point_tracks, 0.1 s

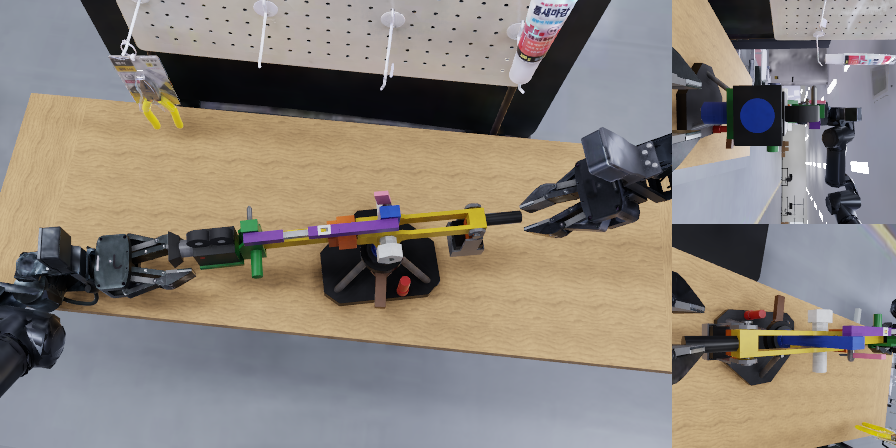R 264 -9 891, -69 31 66, -9 -93 36, 25. L -219 53 980, 100 -9 -2, 7 93 -35, 33. Camera 1164, 0 -36 -93
0: (624.8, 184.8, 0.812)
1: (540.0, 232.9, 0.883)
2: (533.4, 201.1, 0.899)
10: (103.0, 267.8, 0.983)
11: (184.9, 278.3, 0.971)
12: (185.1, 243.6, 0.990)

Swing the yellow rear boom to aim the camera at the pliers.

0: (624.9, 178.3, 0.814)
1: (540.4, 227.4, 0.885)
2: (533.6, 194.8, 0.901)
10: (103.1, 267.7, 0.983)
11: (184.9, 278.3, 0.971)
12: (185.2, 243.6, 0.990)
